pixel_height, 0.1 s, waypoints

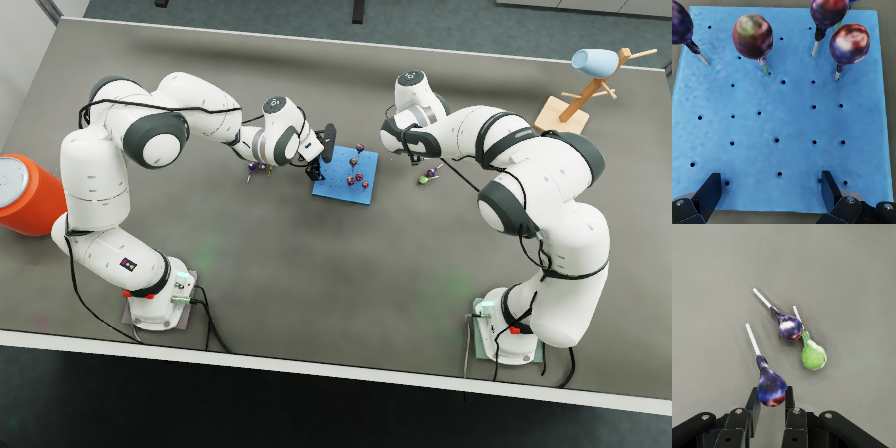R 279 1137 642, 22 97 -12, 2 -13 -99, 24. L -21 1188 634, 37 93 -5, -14 0 -99, 85. Camera 1206, 2 94 34, 100 -2 0

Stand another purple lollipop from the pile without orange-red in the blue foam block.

R401155125486514560476 L324168018500500500499
